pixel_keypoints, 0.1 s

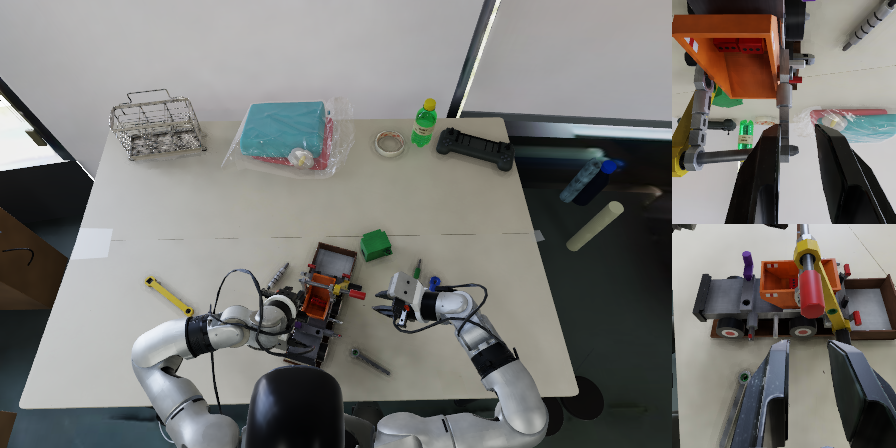R 86 157 860, -80 4 60, 30 -83 46, 23. L -84 142 893, 22 -24 95, -95 -26 16, 21. Camera 995, 1 -48 -88

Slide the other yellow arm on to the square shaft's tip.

R596633511537636511544595505 L413637475435598479458607465
